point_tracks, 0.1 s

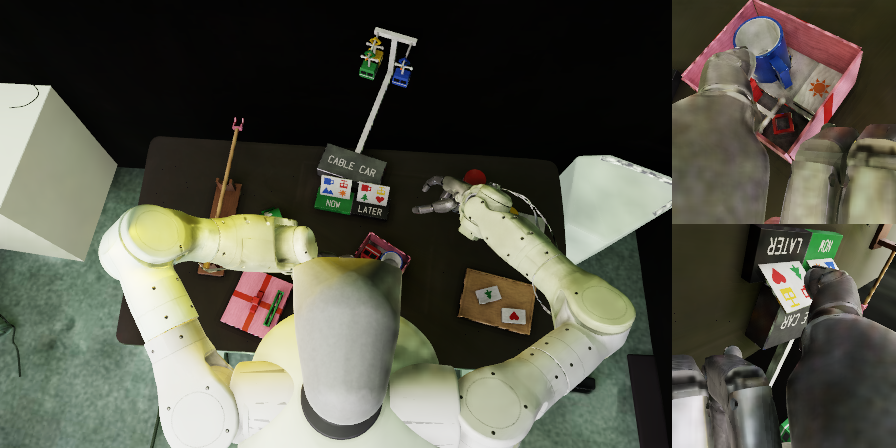R 227 -55 1298, -67 28 69, -42 61 -67, 74, tips -41 -54 204, -40 -139 204, -16 -76 100, 4 -80 92, 22 -87 79. L 38 128 1210, 94 9 32, -26 81 53, 74, tips -45 64 199, -44 152 197, -12 79 98, 5 80 91, 25 86 80. Camera 1310, -1 -34 -94
0: (463.1, 187.2, 1.216)
1: (429.3, 192.2, 1.329)
2: (418.2, 213.4, 1.267)
3: (-0.041, -0.054, 0.204)
4: (-0.040, -0.139, 0.204)
5: (-0.016, -0.076, 0.100)
6: (0.004, -0.080, 0.092)
7: (0.022, -0.087, 0.079)
10: (303.7, 274.3, 1.171)
11: (346.4, 291.6, 1.235)
12: (357.2, 262.2, 1.184)
13: (-0.045, 0.064, 0.199)
14: (-0.044, 0.152, 0.197)
15: (-0.012, 0.079, 0.098)
16: (0.005, 0.080, 0.091)
17: (0.025, 0.086, 0.080)

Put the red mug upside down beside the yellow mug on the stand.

0: (476.2, 177.9, 1.220)
1: (446.4, 179.3, 1.340)
2: (432.8, 203.4, 1.288)
3: (-0.041, -0.055, 0.204)
4: (-0.039, -0.138, 0.204)
5: (-0.015, -0.076, 0.100)
10: (303.7, 274.3, 1.171)
11: (346.3, 291.9, 1.235)
12: (357.3, 261.9, 1.184)
